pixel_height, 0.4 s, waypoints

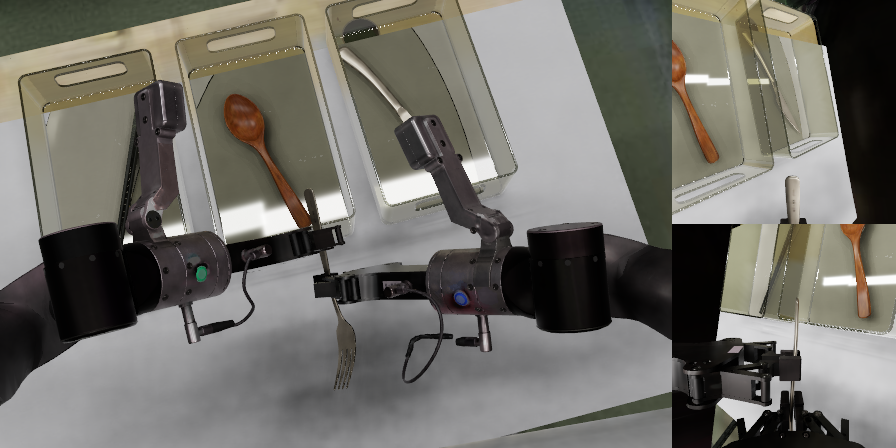R -8 806 174, -75 65 13, 65 69 32, 4. L -20 792 211, 65 69 32, 72 -69 4, 10. Camera 945, 0 96 28, 100 0 0

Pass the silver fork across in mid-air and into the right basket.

R330283139500500500496 L316243153500500500522
